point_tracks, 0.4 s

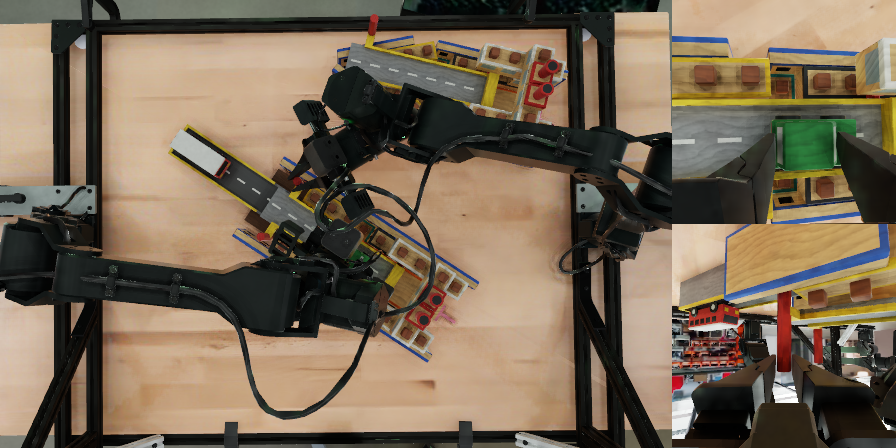R -58 -64 714, -76 41 50, 45 89 -3, 13. L 17 50 719, 37 -20 91, 82 53 -21, 33. Camera 851, 0 -2 -100
0: (360.6, 142.5, 0.653)
1: (292.8, 172.0, 0.714)
2: (302.6, 191.3, 0.713)
10: (314.8, 281.0, 0.610)
11: (361.6, 266.4, 0.713)
12: (332.5, 247.2, 0.725)

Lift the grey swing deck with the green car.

0: (368.6, 144.7, 0.640)
1: (297.5, 175.9, 0.696)
2: (303.7, 188.1, 0.697)
10: (323.9, 288.6, 0.601)
11: (355.1, 262.8, 0.711)
12: (344.0, 255.5, 0.714)
